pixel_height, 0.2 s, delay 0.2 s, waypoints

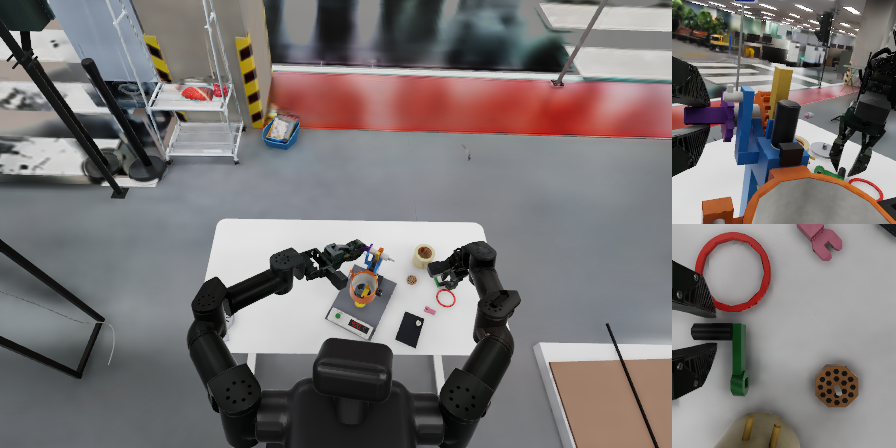R 473 1378 655, -2 100 6, -27 -6 96, 26. L 125 1184 702, 80 34 50, -18 92 -35, 16. Camera 1399, 2 83 56, 100 -2 0

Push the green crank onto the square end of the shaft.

R445283013500500502500 L364248217500502499484
